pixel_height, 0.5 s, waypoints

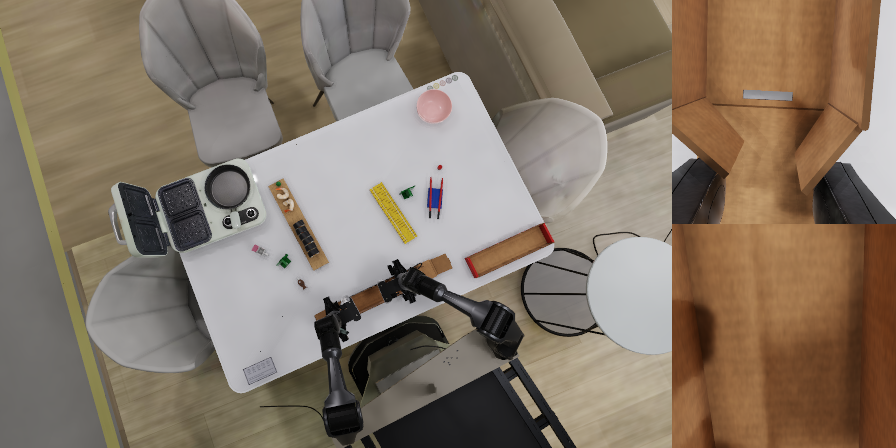R 217 1483 2, -8 100 -4, -40 0 92, 67. L 2 1447 -102, 19 98 9, 41 1 -91, 31. Camera 1497, -1 99 15, 100 1 0

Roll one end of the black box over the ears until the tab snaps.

R399284014500500500498 L342312047501499500489
